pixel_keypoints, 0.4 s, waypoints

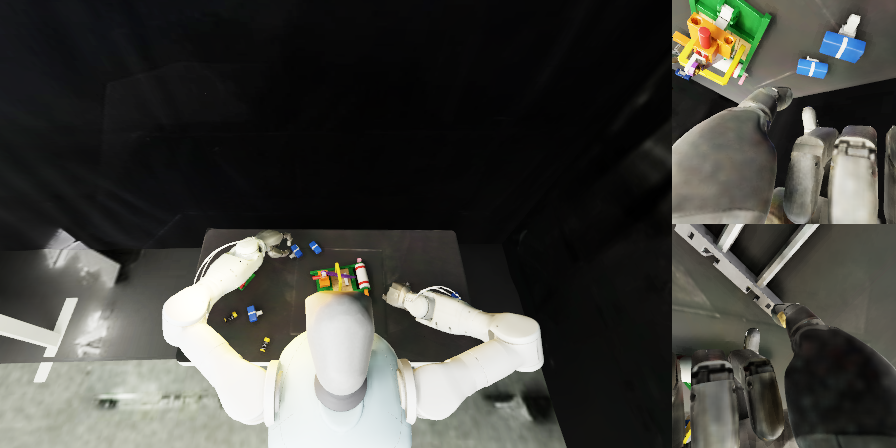R 243 311 1364, 15 27 95, 77 58 -28, 25, tips -37 -79 201, -32 -108 200, -18 -76 102, 2 -77 94, 20 -85 82. L -195 97 1370, 42 43 80, -1 -88 48, 20, tips -45 85 194, -43 112 194, -20 77 100, 0 79 94, 18 86 83. Camera 1366, 1 -54 -84

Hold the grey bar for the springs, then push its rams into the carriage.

R560613499554608500565621498t500499500i500501500r500500500 L433520503451528505451545501t500500500i500500500m500500500r500500500
